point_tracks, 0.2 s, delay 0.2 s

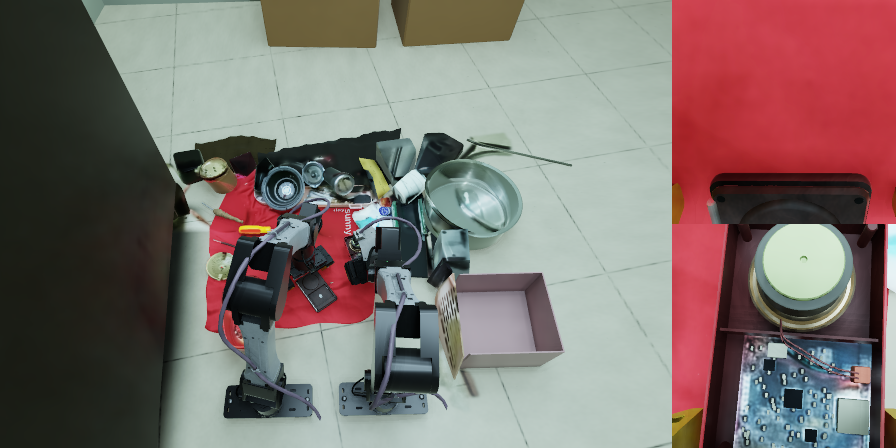R 80 105 1043, -21 0 98, 93 -32 20, 70. L -82 142 1079, 0 55 83, 83 -47 31, 92. Camera 997, -2 -54 -84
0: (380.7, 268.6, 0.926)
1: (350.7, 269.6, 1.034)
2: (381.7, 258.1, 1.052)
10: (302.9, 254.3, 0.979)
11: (323.3, 265.7, 1.096)
12: (288.5, 286.4, 1.061)

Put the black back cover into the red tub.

0: (381.1, 268.0, 0.924)
1: (353.0, 268.1, 1.034)
2: (380.6, 258.0, 1.050)
10: (302.9, 255.0, 0.979)
11: (323.1, 266.7, 1.096)
12: (288.5, 287.3, 1.061)
